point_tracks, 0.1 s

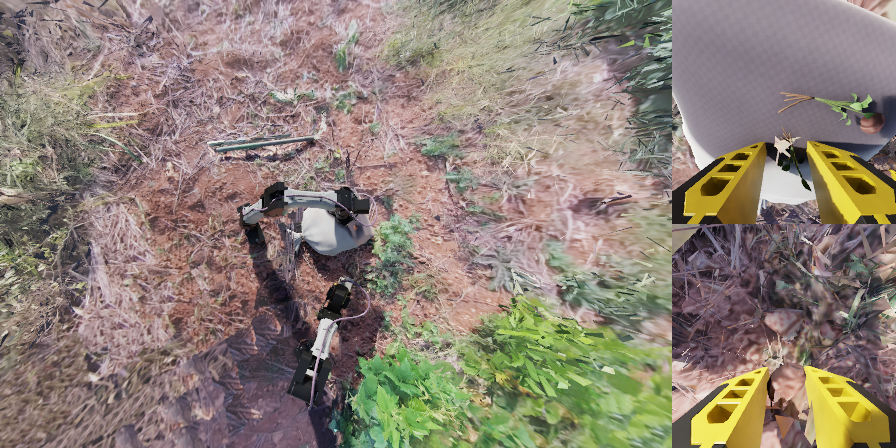R 26 297 1178, 22 -24 95, 90 42 -10, 34. L 23 -30 1156, -3 21 98, 63 77 -15, 40. Camera 1229, 0 -21 -98
0: (336.1, 302.7, 1.064)
1: (336.4, 286.1, 1.181)
2: (347.2, 291.4, 1.175)
10: (342.4, 210.5, 1.038)
11: (345.3, 222.5, 1.151)
12: (336.9, 212.3, 1.160)

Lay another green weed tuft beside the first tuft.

0: (336.1, 302.7, 1.064)
1: (339.8, 287.8, 1.179)
2: (343.8, 289.7, 1.177)
10: (342.9, 210.7, 1.042)
11: (346.2, 222.8, 1.155)
12: (337.6, 212.5, 1.164)
